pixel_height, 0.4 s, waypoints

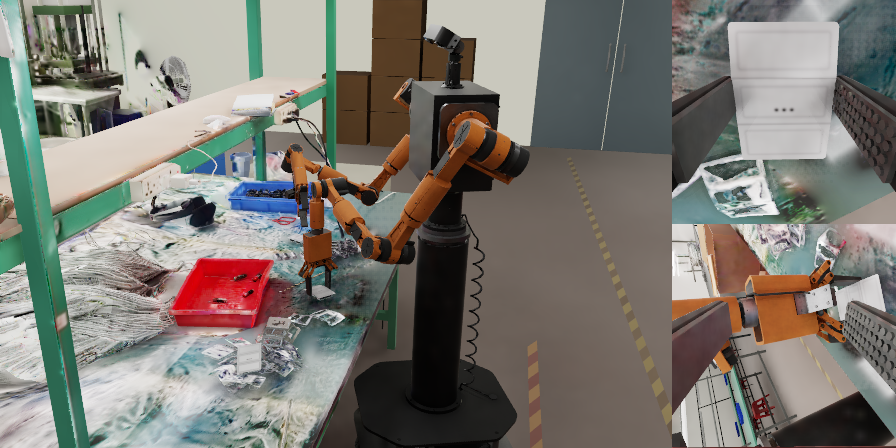R -97 659 1869, 13 46 -88, -7 89 45, 70. L -54 861 1766, 1 100 1, 82 -1 57, 60. Camera 899, 0 34 94, 100 0 0

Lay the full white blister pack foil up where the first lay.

R305217240500500500502 L318294024501500500497
